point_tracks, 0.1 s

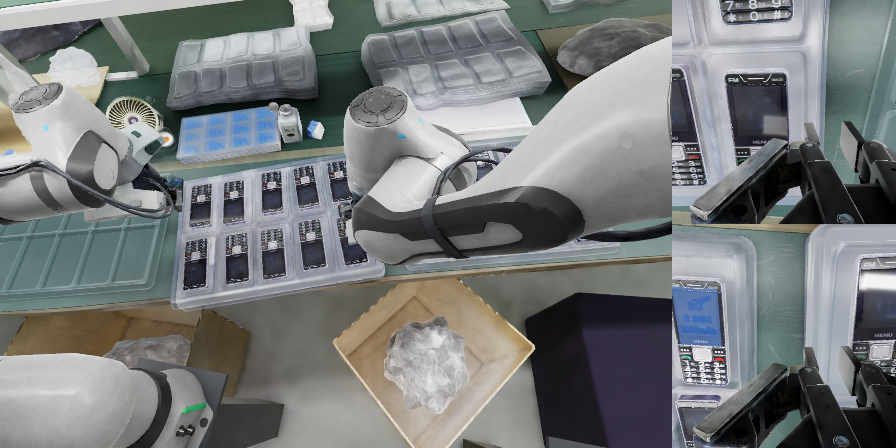R 77 -1 706, 8 41 91, -99 16 2, 24. L -376 -38 768, 9 40 91, -99 16 2, 25. Camera 705, -9 -47 -88
0: (374.0, 196.2, 0.597)
1: (383.1, 222.0, 0.705)
2: (362.4, 225.4, 0.706)
10: (139.6, 180.5, 0.659)
11: (162.6, 209.0, 0.769)
12: (181.6, 205.9, 0.768)

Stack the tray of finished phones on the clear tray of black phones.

0: (372.5, 196.2, 0.598)
1: (381.6, 220.8, 0.708)
2: (360.8, 224.2, 0.709)
10: (143.9, 180.8, 0.659)
11: (166.0, 209.3, 0.769)
12: (184.9, 206.0, 0.769)
